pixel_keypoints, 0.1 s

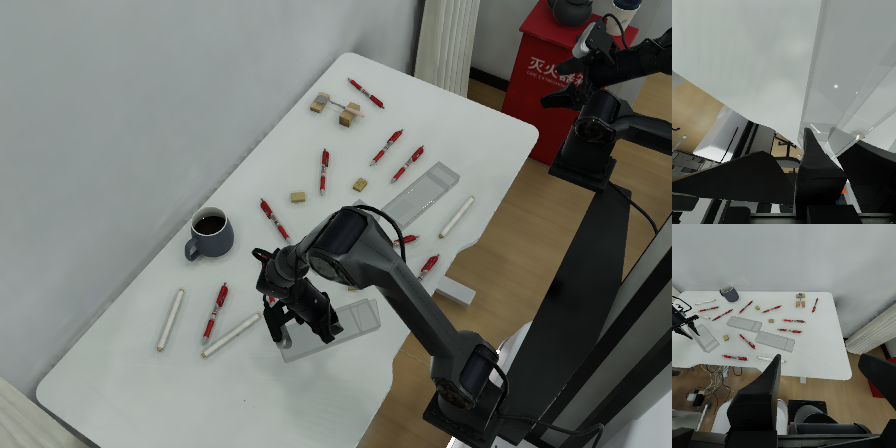R 427 -271 1267, -68 12 72, 45 -71 54, 100. L -8 197 1290, 44 49 75, -34 -68 64, 26. Camera 1232, 0 -58 -82

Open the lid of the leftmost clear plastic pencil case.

R779266500 L466610500490634500497658503
